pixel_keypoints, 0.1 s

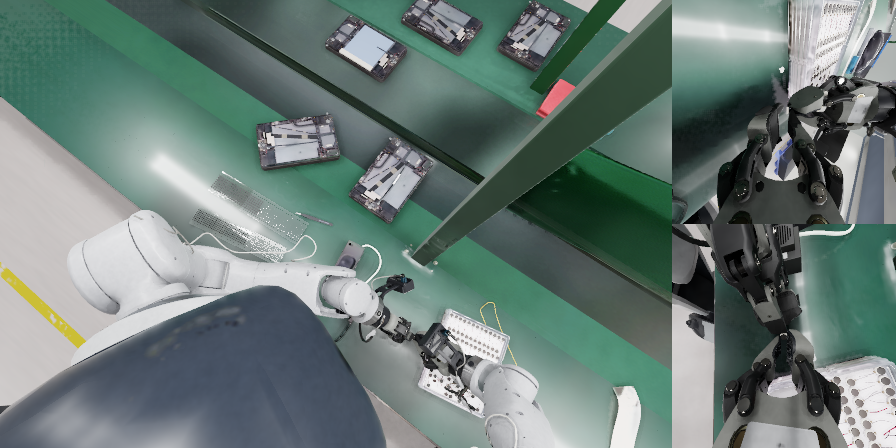R 207 299 927, -64 -22 73, 66 -65 38, 7. L 184 285 924, 67 53 52, 57 8 -82, 6. Camera 1029, 0 -28 -96

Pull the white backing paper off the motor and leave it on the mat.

R621708500578677502582669499 L544638502575668505570665498
